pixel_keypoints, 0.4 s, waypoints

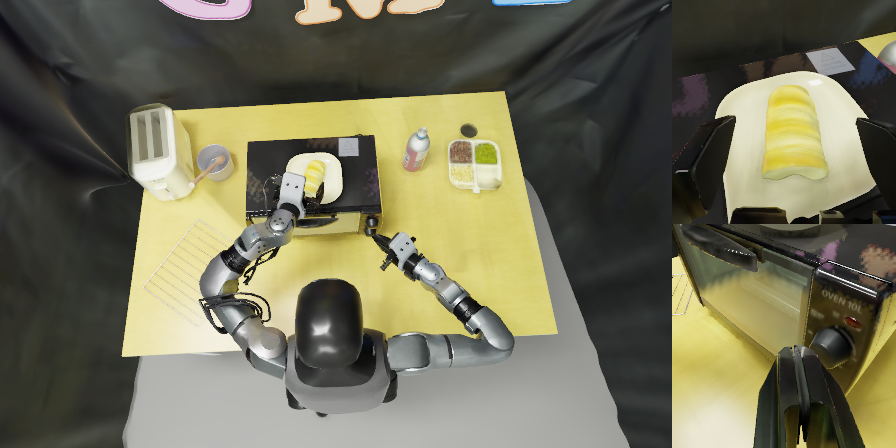R 103 35 1016, -71 -52 48, 68 -69 25, 0. L -71 -105 968, 31 -70 65, 95 30 -12, 76. Camera 1149, -1 -34 -94

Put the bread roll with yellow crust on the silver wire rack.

R578560500538525500543517500 L461479551496443554459427553
